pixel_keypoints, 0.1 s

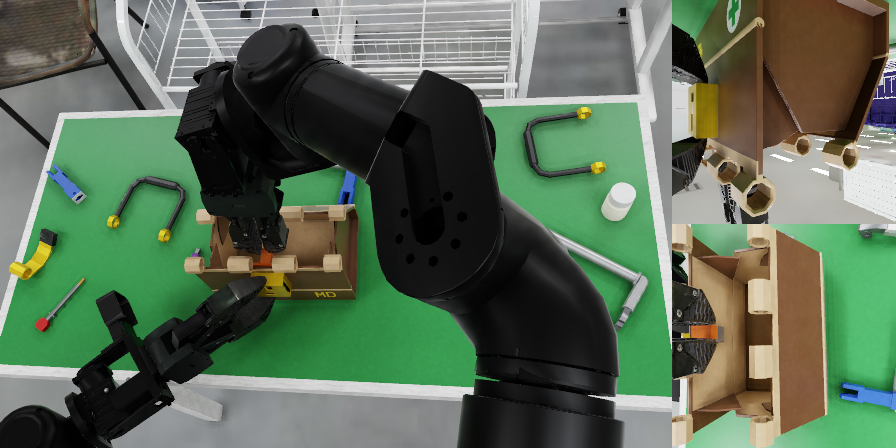R -91 30 804, 10 55 83, 99 2 -13, 11. L -88 84 831, 81 -57 11, -16 -40 -90, 46. Camera 915, -16 -41 -90

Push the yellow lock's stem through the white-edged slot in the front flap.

R409453503422535502437536504 L359675500433591525436599476
